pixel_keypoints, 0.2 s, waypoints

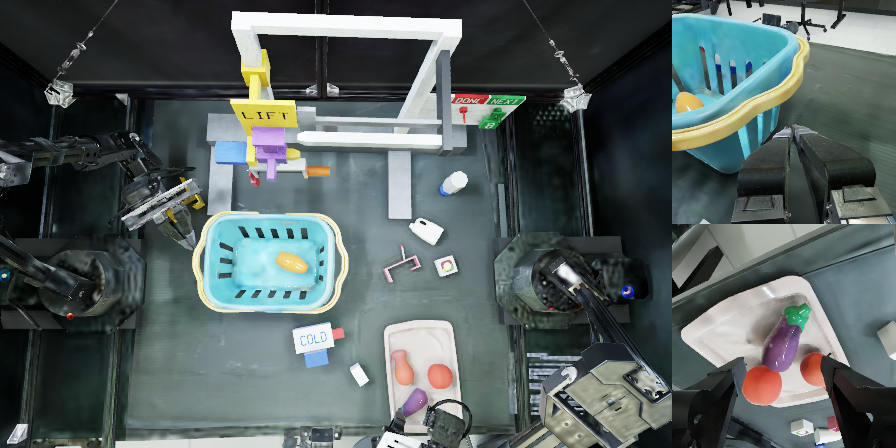R 155 382 783, 13 -25 96, -91 -41 2, 59. L -288 32 793, 49 86 12, -86 50 -10, 0. Camera 899, 3 -14 -99

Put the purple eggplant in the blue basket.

R584856531599798526560772526 L320444500349528500358520500
